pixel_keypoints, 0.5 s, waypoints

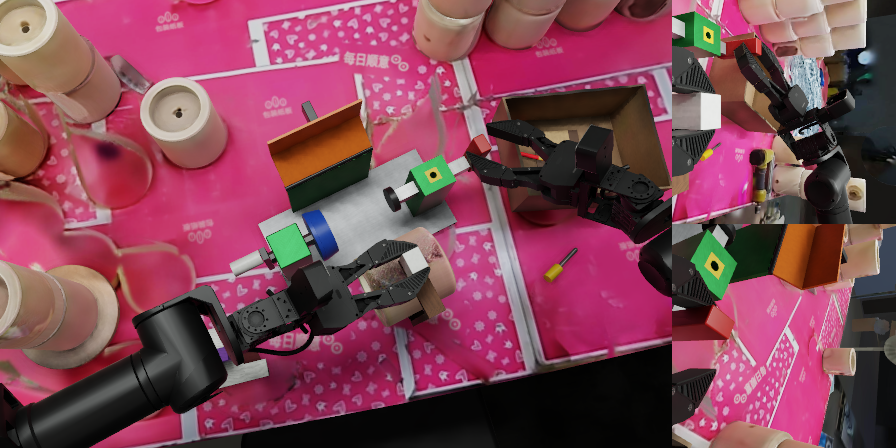R 241 -132 913, -72 -39 57, 59 -78 22, 58. L 111 55 790, 85 -33 40, 45 87 -22, 32. Camera 1021, 0 -25 -97

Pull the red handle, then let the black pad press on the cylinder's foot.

R728403502648389505672342502 L507606500581566505573548496
